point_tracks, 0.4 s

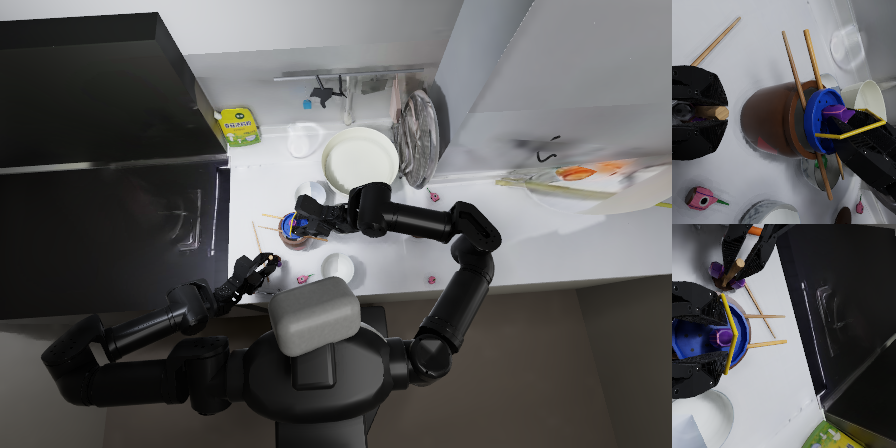R -135 -3 1115, -66 3 75, 27 -92 28, 28. L -214 113 1166, 44 -42 79, 81 56 -15, 13. Camera 1219, -1 -29 -96
0: (317.3, 221.7, 1.025)
1: (292.2, 229.8, 1.108)
2: (296.7, 216.2, 1.121)
10: (250.8, 276.3, 1.071)
11: (277.0, 259.9, 1.164)
12: (269.3, 254.3, 1.169)

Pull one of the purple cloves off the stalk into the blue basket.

0: (316.7, 222.3, 1.024)
1: (291.6, 230.3, 1.108)
2: (296.0, 217.1, 1.121)
10: (258.6, 282.3, 1.072)
11: (281.7, 262.7, 1.168)
12: (269.8, 257.6, 1.173)
